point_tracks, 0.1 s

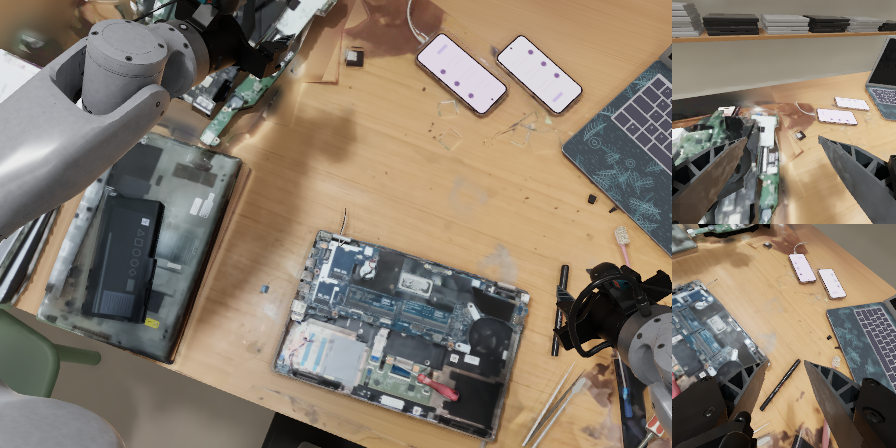R 304 73 857, -15 -31 94, 87 -49 -1, 41. L -94 -262 891, 51 -46 73, 79 59 -18, 83. Camera 997, 0 -25 -97
0: (630.1, 324.3, 0.744)
1: (555.7, 293.8, 0.857)
2: (597.8, 270.5, 0.856)
10: (205.5, 49.1, 0.804)
11: (295.0, 45.5, 0.882)
12: (234.7, 3.7, 0.900)

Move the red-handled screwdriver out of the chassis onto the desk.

0: (605.8, 336.8, 0.749)
1: (534.0, 313.3, 0.863)
2: (573.0, 286.5, 0.864)
